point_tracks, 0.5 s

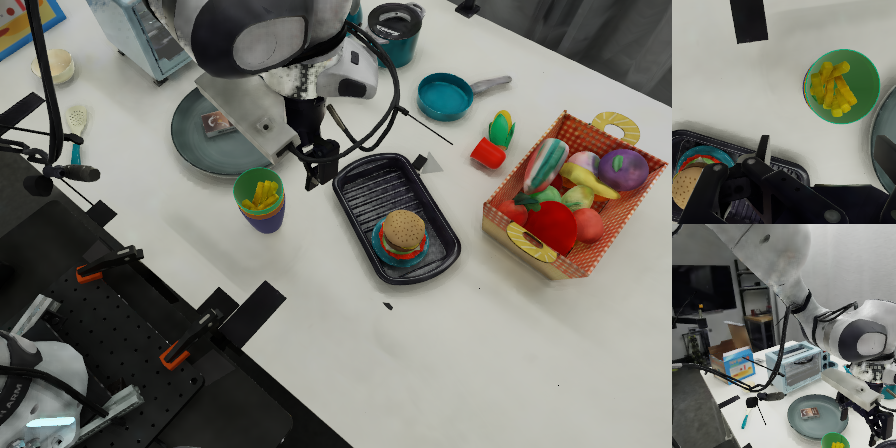R -66 -82 631, -15 53 84, -67 -67 31, 88. Camera 684, 0 -45 -89
0: (296.5, 106.2, 0.531)
1: (315.1, 192.1, 0.614)
2: (267.7, 145.2, 0.648)

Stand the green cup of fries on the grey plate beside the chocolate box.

0: (251.2, 108.7, 0.530)
1: (281.1, 193.7, 0.613)
2: (233.9, 149.4, 0.648)
